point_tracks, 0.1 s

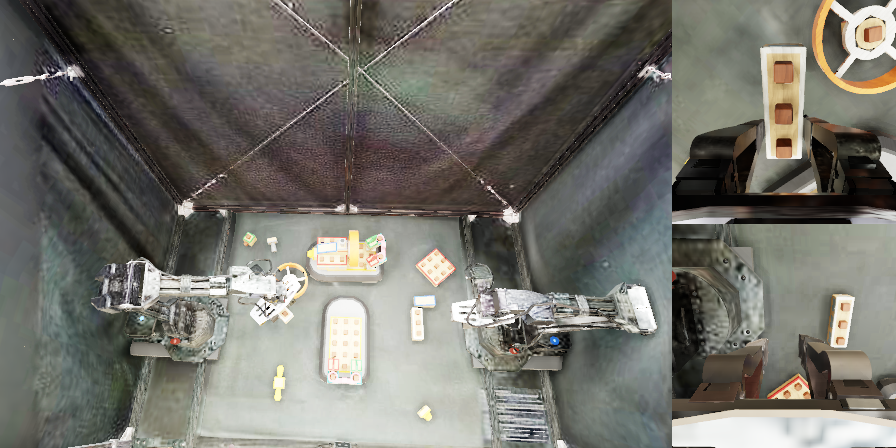R 362 266 1015, -1 45 89, -100 -3 1, 27. L -160 255 1116, 0 45 89, 70 -64 32, 31. Camera 1228, 0 -44 -90
0: (487.1, 312.3, 0.908)
1: (479.6, 323.3, 1.015)
2: (461.9, 322.8, 1.016)
10: (276.1, 299.6, 1.008)
11: (288.2, 304.5, 1.124)
12: (275.2, 316.8, 1.108)

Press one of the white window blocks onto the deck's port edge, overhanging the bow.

0: (487.2, 312.3, 0.908)
1: (479.7, 323.3, 1.015)
2: (461.8, 322.8, 1.015)
10: (290.2, 300.9, 0.995)
11: (298.1, 309.9, 1.104)
12: (292.3, 313.8, 1.100)
